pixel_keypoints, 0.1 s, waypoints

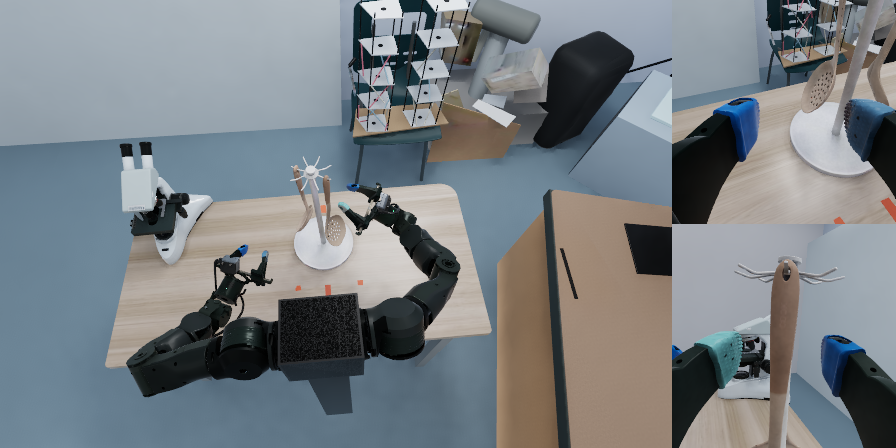R 29 -74 1035, -87 -47 -17, 37 -84 40, 54. L -222 77 1052, 34 -73 59, 94 26 -22, 54. Camera 1219, -2 -49 -87

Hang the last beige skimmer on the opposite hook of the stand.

R561506498518493505529457508 L398597501434549500407536502
